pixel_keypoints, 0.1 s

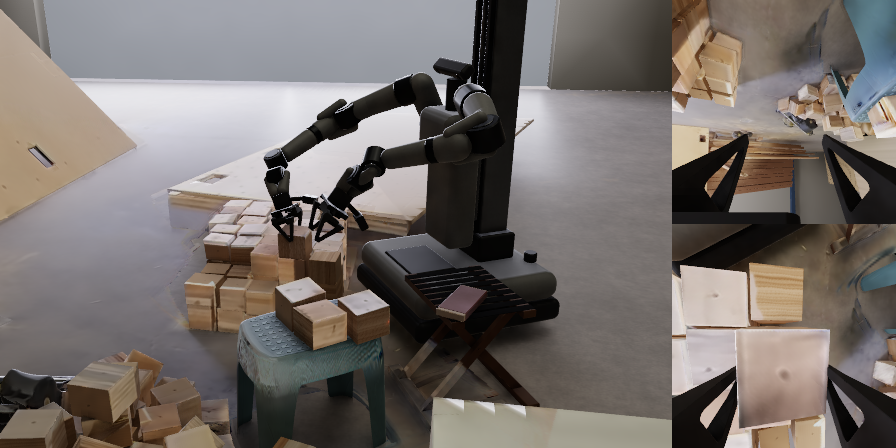R -131 35 2116, 31 94 11, -20 17 -96, 86. L -54 21 1818, -58 80 16, 21 34 -92, 89. Camera 1050, 0 -94 -34

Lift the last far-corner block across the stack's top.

R446463500462513498455522503 L506458500484523498476500502
